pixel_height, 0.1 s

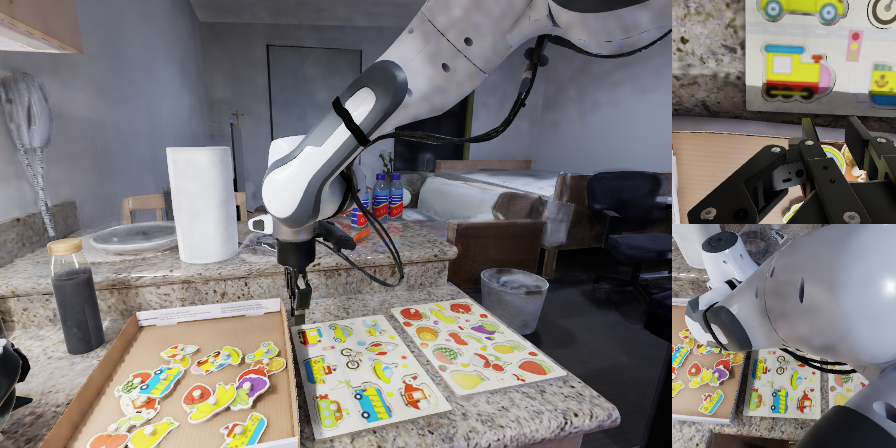R -78 337 592, -1 100 0, 33 1 -94, 26. Camera 413, 0 25 97, 100 0 0

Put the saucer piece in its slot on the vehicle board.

R264318078499462501501
